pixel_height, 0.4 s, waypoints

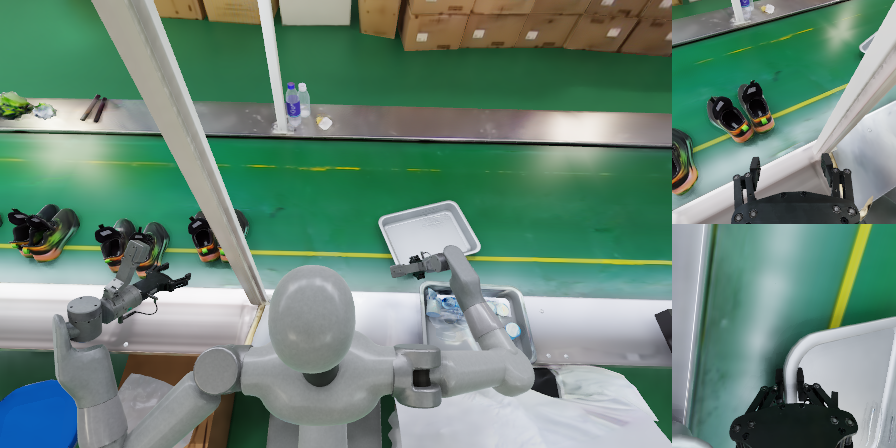R 302 1242 593, -23 92 32, -26 -38 89, 14. L -434 908 419, 35 60 72, 91 -3 -42, 70. Camera 1253, 1 84 54, 100 -1 0

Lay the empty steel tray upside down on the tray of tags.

R369266012503531521486
